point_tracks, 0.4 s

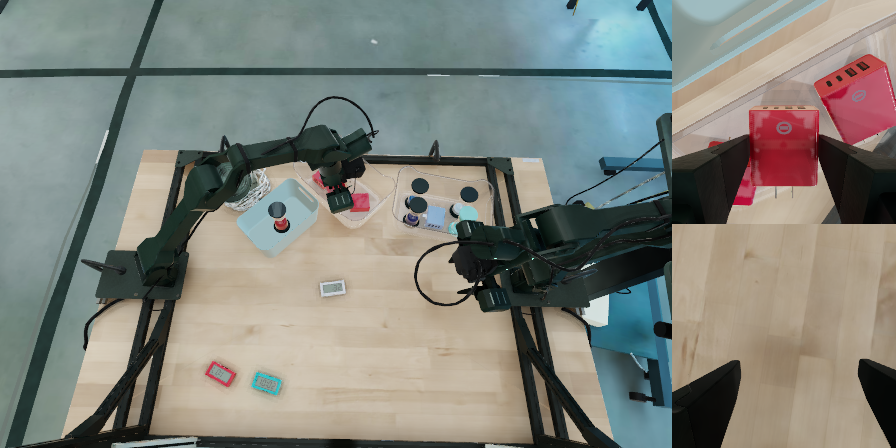R 265 112 790, -42 43 80, -14 -90 41, 65. L -2 -99 1015, 11 29 95, -27 -91 31, 48. Camera 935, 1 -41 -91
0: (501.8, 255.7, 0.694)
1: (464.0, 295.1, 0.772)
2: (453.0, 257.5, 0.807)
10: (330.0, 169.8, 0.901)
11: (332.1, 177.7, 1.025)
12: (338.7, 199.2, 1.004)

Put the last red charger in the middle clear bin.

0: (501.8, 255.7, 0.694)
1: (463.9, 295.2, 0.772)
2: (452.9, 257.3, 0.807)
10: (330.6, 169.2, 0.900)
11: (331.6, 174.4, 1.027)
12: (340.0, 201.6, 1.001)
